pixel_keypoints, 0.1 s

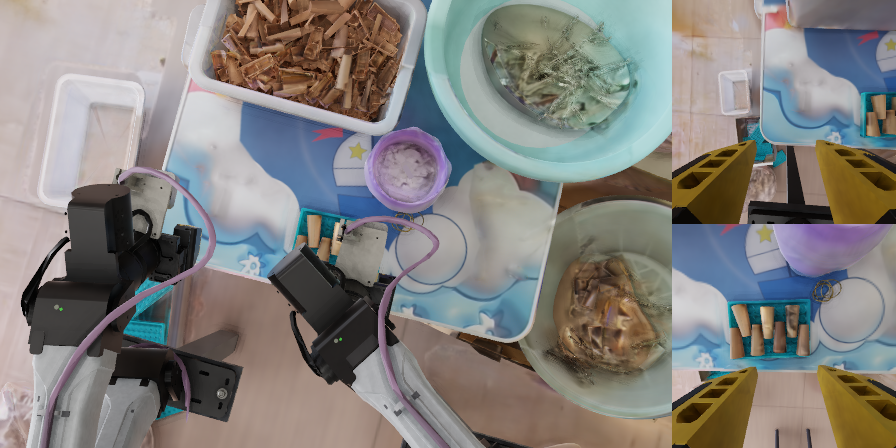R 21 73 874, 7 -24 97, 98 21 -2, 59. L -227 5 839, 9 -33 94, 98 20 -2, 59. Camera 963, 0 -9 -100

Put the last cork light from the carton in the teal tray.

R514638506491569503551589502 L292559500359515500296496500
